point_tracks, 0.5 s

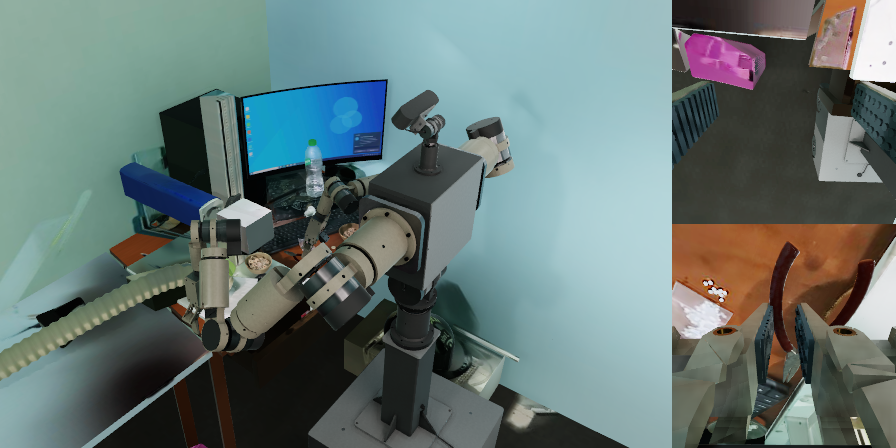R -102 101 2038, -30 71 63, -38 52 -76, 14. L -351 272 1618, -3 82 58, 57 -46 68, 76. Camera 1271, 0 -83 -56
0: (316.0, 228.6, 1.962)
1: (308.4, 250.5, 2.051)
2: (304.3, 256.0, 2.025)
10: (203.4, 290.4, 1.549)
11: (219.8, 313.6, 1.650)
12: (194.8, 333.6, 1.585)

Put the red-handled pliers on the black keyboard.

0: (316.1, 226.4, 1.962)
1: (307.7, 249.5, 2.046)
2: (305.2, 252.7, 2.031)
